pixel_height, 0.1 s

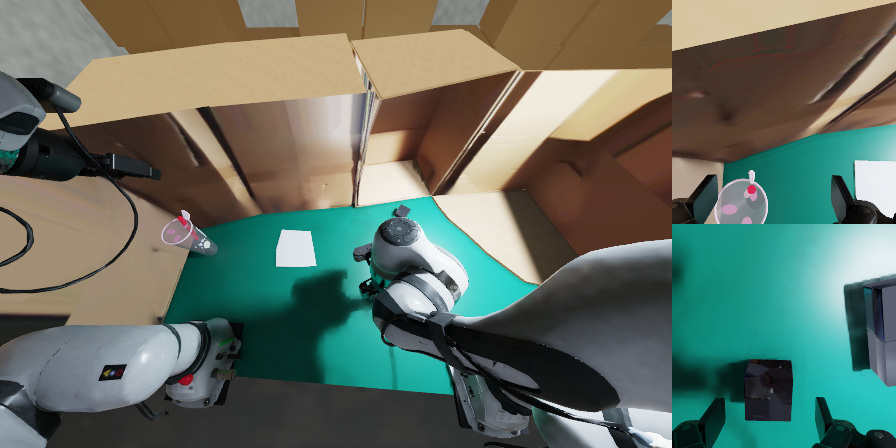R 129 649 86, 7 99 -15, 95 -2 32, 74. L -441 316 289, 4 88 48, 100 -2 -6, 89. Camera 708, -2 89 46, 100 2 0

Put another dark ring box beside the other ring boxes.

R380293060498502502500 L141175392500500500501
